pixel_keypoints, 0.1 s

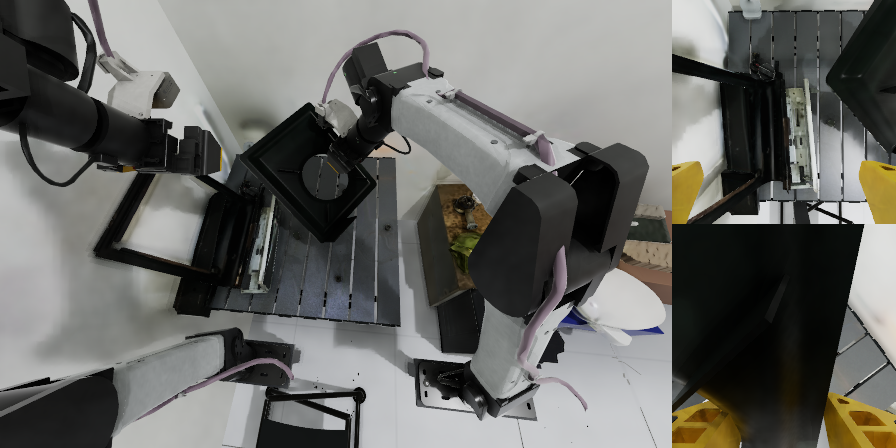R 20 -158 547, -32 9 94, 64 -71 29, 45. L -241 -98 368, 9 1 100, 99 5 -9, 94. Camera 580, -7 -47 -88

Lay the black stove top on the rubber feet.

R528363522504413523507403502 L262359500381407500313405500
